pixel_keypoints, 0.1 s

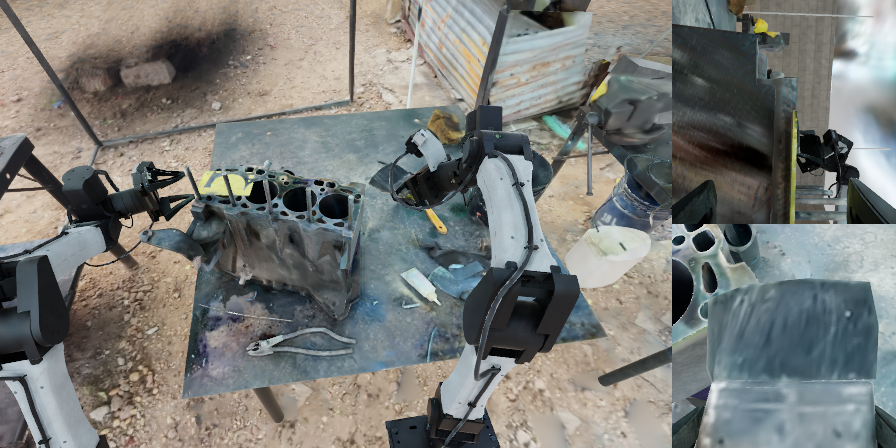R 151 -76 739, -58 11 81, 66 -51 55, 75. L -347 -84 802, 90 -32 28, -1 -67 -74, 64. Camera 799, 0 -64 -77

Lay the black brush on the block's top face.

R590412530532459487541418494 L259455413312404403329450425
